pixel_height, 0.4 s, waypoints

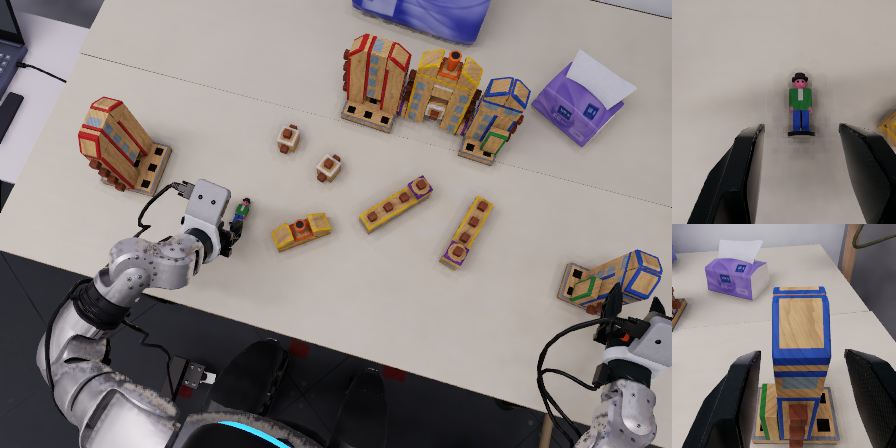R 410 704 107, 38 28 88, 92 1 -40, 49. L -177 791 246, 21 76 61, 94 1 -35, 43. Camera 857, 0 96 29, 100 0 0

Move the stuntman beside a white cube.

R636297153500500500501 L231219053497499501499
